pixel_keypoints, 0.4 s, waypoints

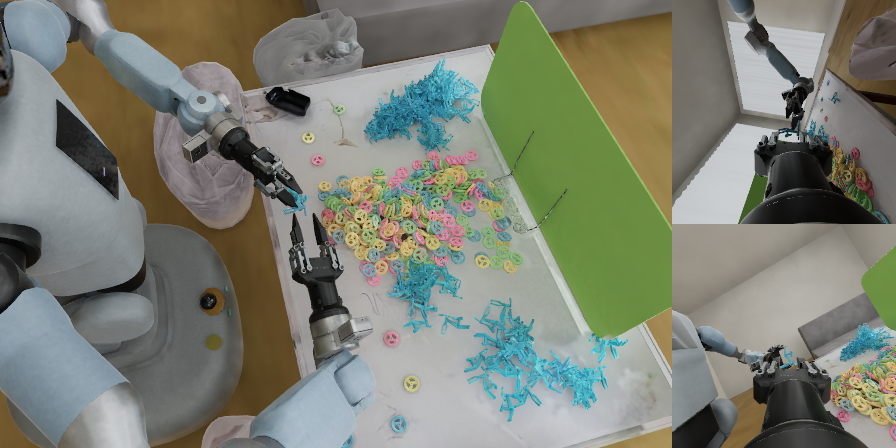R -56 -9 925, -24 -91 34, 84 -2 55, 40. L -71 -47 943, 71 60 -37, -7 58 81, 48. Camera 1005, 0 -46 -89

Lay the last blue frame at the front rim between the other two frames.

R481559514451468511481468514 L420408500462476495462448505
